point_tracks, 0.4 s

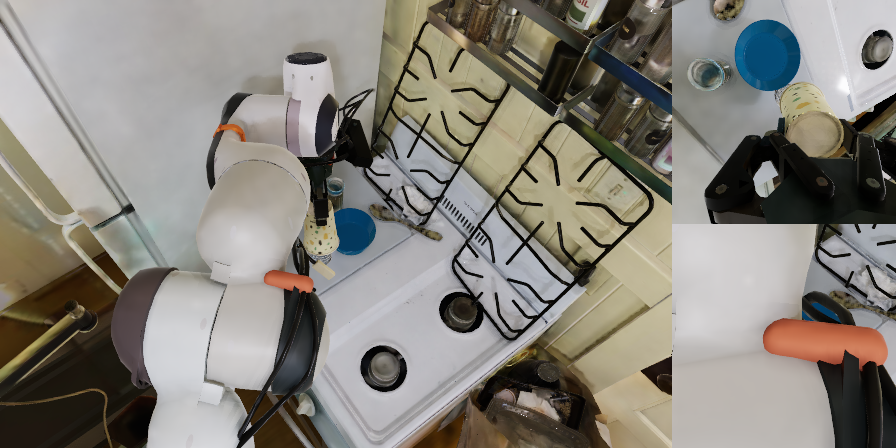R -34 -26 1059, 4 72 70, 14 69 -71, 64. Camera 1108, 1 -52 -85
0: (315.9, 166.0, 0.976)
1: (317.6, 198.6, 1.089)
2: (322.2, 225.4, 1.029)

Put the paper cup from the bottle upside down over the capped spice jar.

0: (315.4, 154.9, 0.916)
1: (315.9, 183.8, 1.036)
2: (321.0, 214.8, 0.984)
